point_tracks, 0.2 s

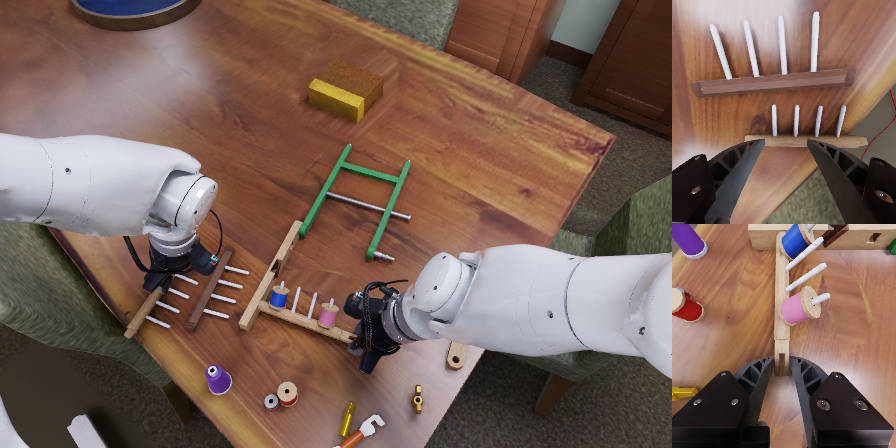R 32 202 822, -43 39 81, 36 -75 55, 16. L -297 92 863, -27 48 83, -37 75 -55, 48. Camera 804, 0 -59 -81
0: (390.6, 324.6, 0.725)
1: (350.9, 348.5, 0.812)
2: (357.9, 330.3, 0.832)
10: (173.3, 245.1, 0.763)
11: (164.1, 289.1, 0.845)
12: (184.6, 259.2, 0.882)

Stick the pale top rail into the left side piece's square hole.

0: (390.6, 324.4, 0.725)
1: (352.5, 344.2, 0.817)
2: (356.4, 334.1, 0.828)
10: (173.5, 245.3, 0.764)
11: (164.3, 289.3, 0.846)
12: (184.9, 259.1, 0.884)
